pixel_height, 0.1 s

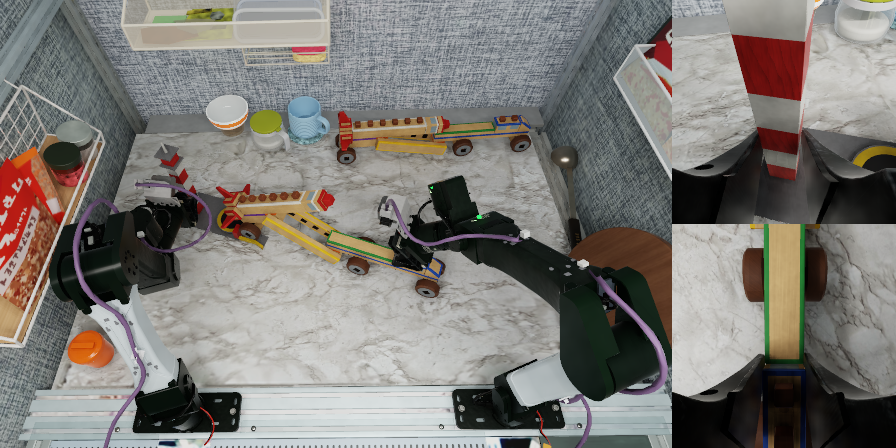R 115 777 414, -68 69 25, 34 0 94, 32. L -375 789 587, 11 6 99, 99 1 -11, 30. Camera 859, -2 84 54, 100 2 0

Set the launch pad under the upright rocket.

R389252082499500500468 L188196070500500500495
